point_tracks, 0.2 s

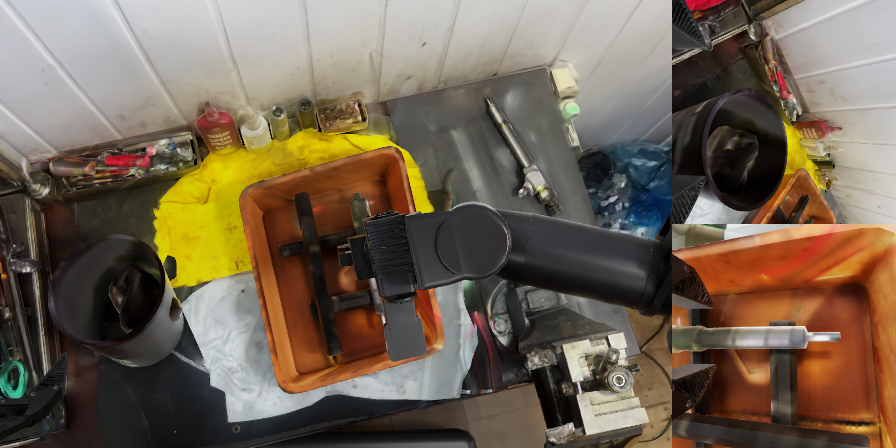R 52 35 1030, -6 -2 100, -98 20 -5, 51. L -376 137 876, 30 -55 77, 92 39 -8, 103. Camera 1073, 0 -26 -97
0: (381.3, 252.6, 0.910)
1: (394.7, 243.0, 1.031)
2: (347.8, 252.6, 1.028)
10: (-33.3, 406.0, 0.783)
11: (78.7, 353.1, 0.871)
12: (-8.3, 313.7, 0.881)

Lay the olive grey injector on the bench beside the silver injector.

0: (379.9, 253.6, 0.921)
1: (393.4, 244.1, 1.043)
2: (346.6, 253.8, 1.039)
